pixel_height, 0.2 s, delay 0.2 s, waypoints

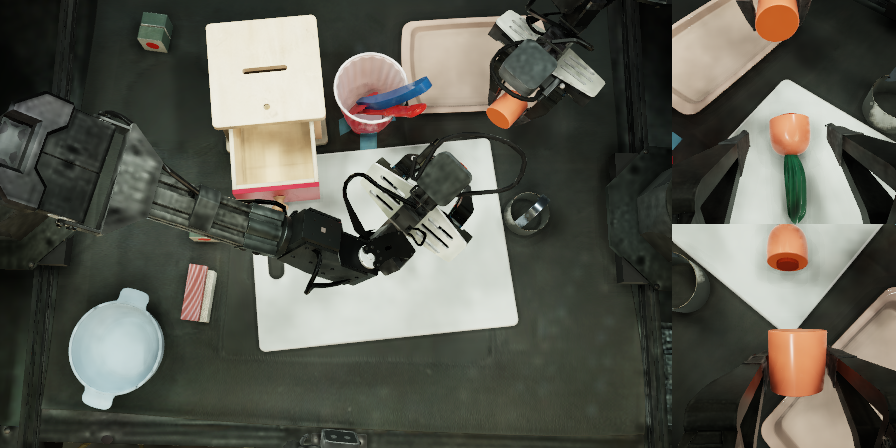R 235 781 320, -32 87 -37, -74 1 67, 38. L 151 788 227, 58 52 62, 72 3 -69, 54. Camera 864, 0 98 20, 100 0 0

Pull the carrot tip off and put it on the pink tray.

R506105086501501500462 L448176088500501499501
